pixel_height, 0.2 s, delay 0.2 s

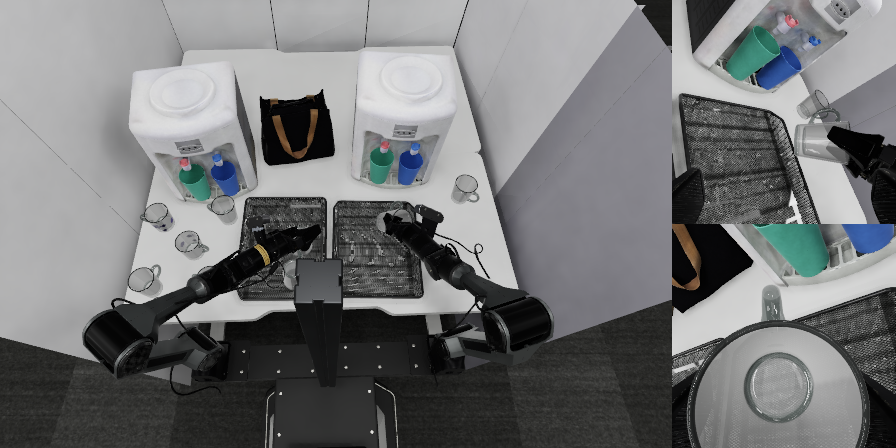R 182 911 494, -31 53 78, 84 55 -4, 70. L -72 838 427, 69 32 64, 63 -71 -32, 92. Camera 1091, 1 88 47, 100 -1 0

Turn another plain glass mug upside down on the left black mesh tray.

R363234234500475572459 L305242267478507451501
